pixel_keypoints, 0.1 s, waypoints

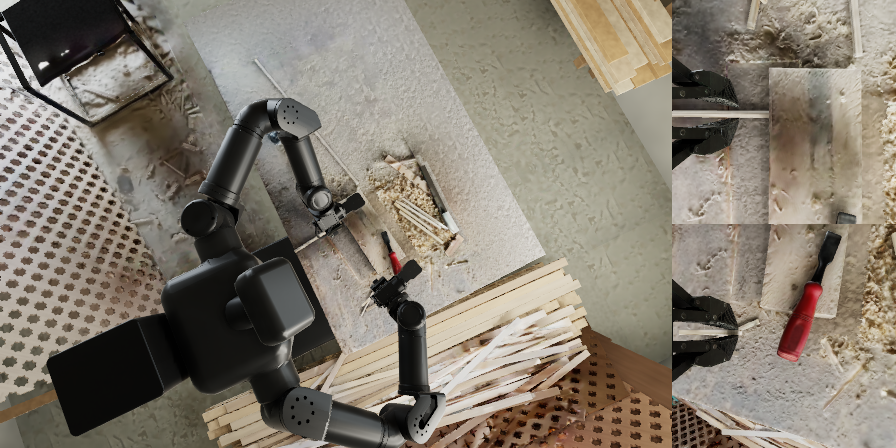R 151 230 1325, 0 14 99, 65 75 -11, 8. L -25 14 1386, -1 14 99, 55 83 -11, 17. Camera 1404, 0 -14 -99

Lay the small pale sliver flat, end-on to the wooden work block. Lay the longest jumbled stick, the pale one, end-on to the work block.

R542589503536585502540591503 L490484487493502487488483489
